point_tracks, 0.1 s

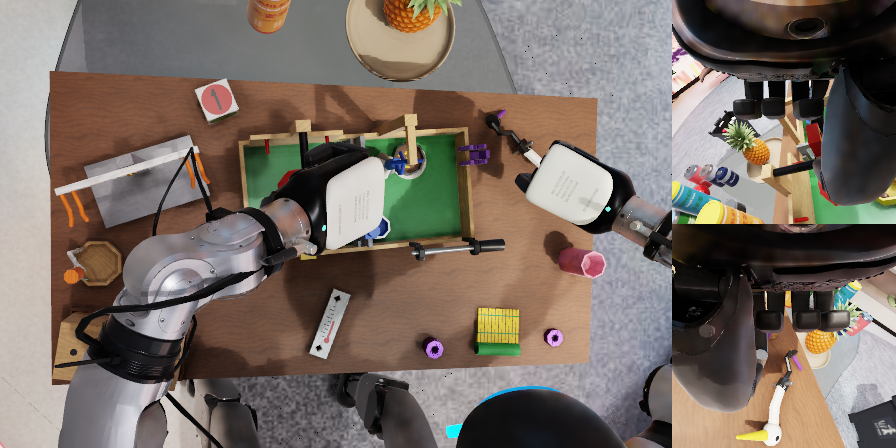R 293 -56 836, -3 -33 94, 89 43 18, 13, tips -30 -82 201, -27 -111 211, -11 -72 124, 12 -75 124, 33 -86 130. L -28 -41 683, -20 -29 94, 98 -8 18, 23, tips 3 82 198, 4 123 206, 10 76 122, 32 81 120, 54 87 122. Camera 1016, 18 4 -98
0: (573.5, 210.8, 0.723)
1: (529.5, 180.2, 0.833)
2: (548.1, 190.1, 0.839)
3: (-0.030, -0.082, 0.201)
4: (-0.027, -0.111, 0.211)
5: (-0.011, -0.072, 0.124)
6: (0.012, -0.075, 0.124)
7: (0.033, -0.086, 0.130)
10: (330.9, 217.9, 0.571)
11: (329.8, 187.8, 0.687)
12: (293.7, 190.4, 0.679)
13: (0.003, 0.082, 0.198)
14: (0.004, 0.123, 0.206)
15: (0.010, 0.076, 0.122)
16: (0.032, 0.081, 0.120)
17: (0.054, 0.087, 0.122)

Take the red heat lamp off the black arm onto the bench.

0: (573.4, 210.6, 0.723)
1: (533.0, 182.0, 0.834)
2: (544.4, 188.1, 0.838)
10: (331.7, 226.3, 0.570)
11: (320.0, 196.0, 0.684)
12: (303.3, 197.2, 0.681)
14: (0.004, 0.122, 0.206)
